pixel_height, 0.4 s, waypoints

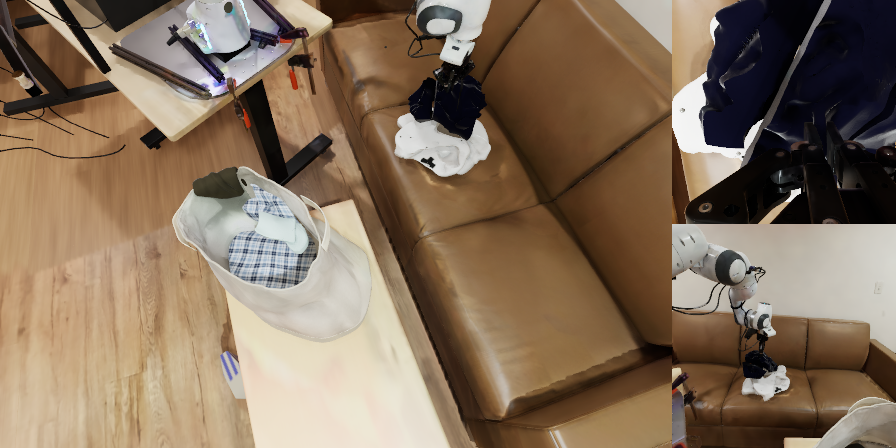R 353 875 927, 6 100 7, 96 -8 27, 10. Camera 1137, -2 90 44, 100 2 0

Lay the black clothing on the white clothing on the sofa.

R449093238496499500491
